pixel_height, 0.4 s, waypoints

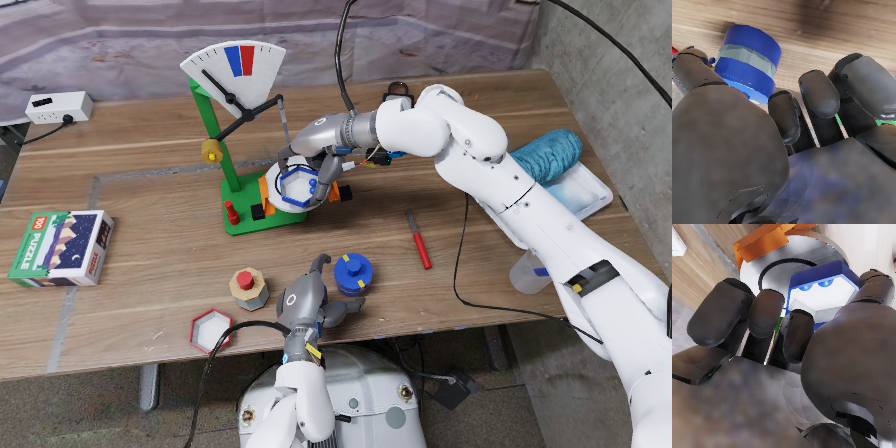R -58 608 438, -16 98 -13, 62 0 -78, 72, tips -54 -124 238, -53 -214 237, -14 -136 142, 7 -136 145, 23 -142 130. L 11 737 289, 52 74 42, -63 0 78, 92, tips -48 114 231, -50 222 232, -12 139 144, 10 141 147, 28 145 133. Camera 788, 0 86 50, 100 0 0

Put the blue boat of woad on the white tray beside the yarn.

R321208180500501501457t500500500i500500500m500500500l500500500 L342285052500500500503t500501500i500499500r500500500
